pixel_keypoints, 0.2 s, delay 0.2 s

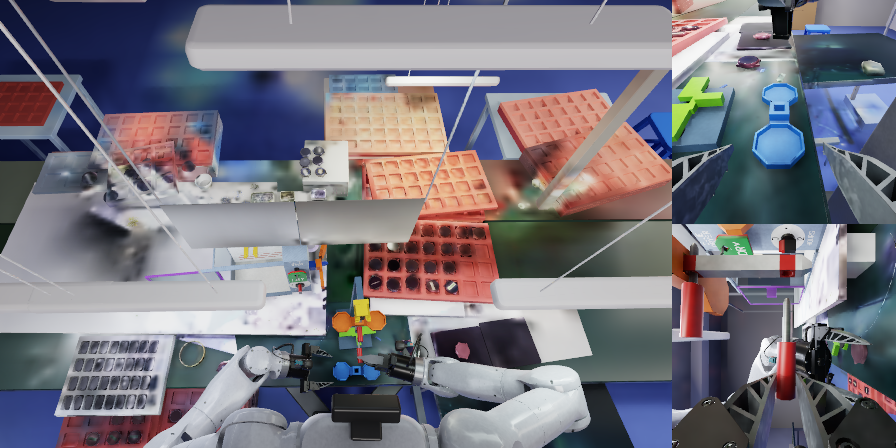R 74 395 1080, -98 -17 9, -1 50 87, 13. L -22 462 1167, 86 24 45, 1 87 -50, 73. Camera 1284, 1 -49 -87

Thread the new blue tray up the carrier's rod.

R565713500525699505525701495 L464714512498744509498692513
